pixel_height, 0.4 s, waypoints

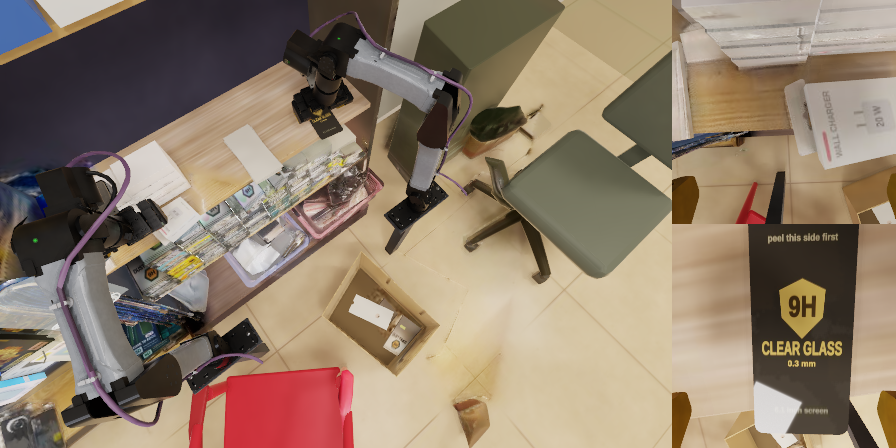R -42 668 580, -17 95 24, 88 3 48, 92. L -428 610 218, -27 90 35, 81 2 59, 93. Camera 1425, 0 93 36, 100 0 0

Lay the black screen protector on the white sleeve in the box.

R316100760500499504501 L132230815
